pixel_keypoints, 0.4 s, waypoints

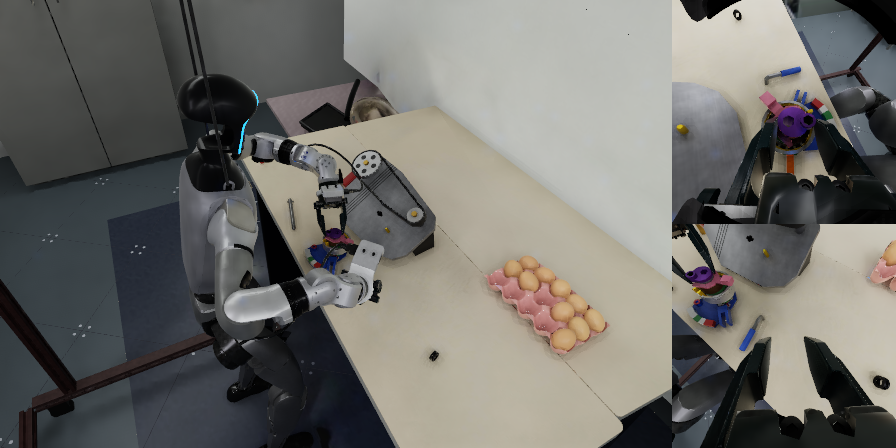R 71 123 986, 32 1 95, 90 30 -31, 35. L -6 18 1155, 11 98 -13, -99 10 -11, 40. Camera 863, 0 -74 -67

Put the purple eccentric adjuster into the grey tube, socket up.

R517597500520579501546594499 L492440499483511498512508499
